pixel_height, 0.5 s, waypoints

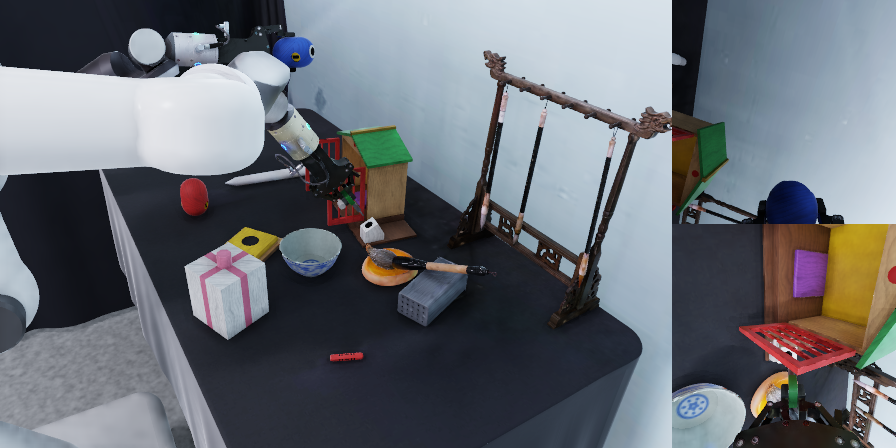R 20 505 887, 53 82 22, 77 -58 28, 9. L -94 287 1055, 93 12 36, -1 -94 34, 56. Camera 621, 0 54 84, 100 0 0

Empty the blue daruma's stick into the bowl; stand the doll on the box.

R348199108497502503491 L287053334500500500490
